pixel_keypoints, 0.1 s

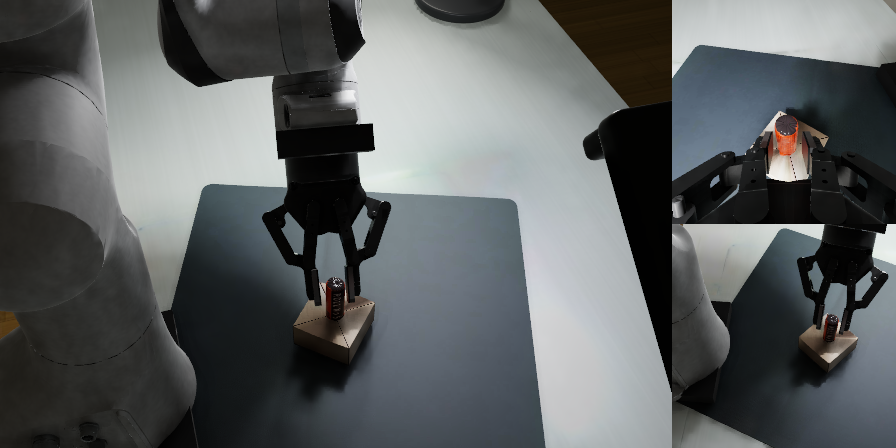R -3 63 796, 9 100 4, -99 9 -8, 27. Camera 700, 0 -67 -74

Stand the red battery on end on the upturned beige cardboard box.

R486415500530584501462593499
